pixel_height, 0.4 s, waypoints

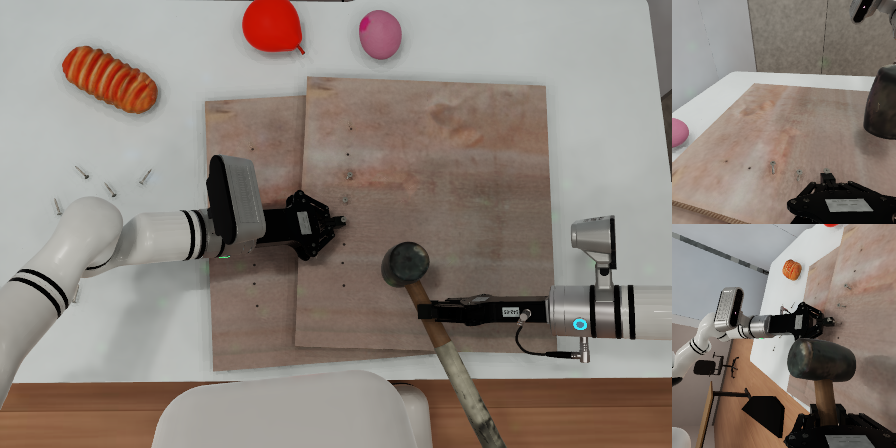R 139 760 66, -89 45 3, 44 87 23, 24. L 29 828 188, 83 52 19, 22 0 -97, 1. Camera 881, 3 98 22, 100 -3 0

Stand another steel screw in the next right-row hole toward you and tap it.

R431309121500500500476 L339223052500500500499
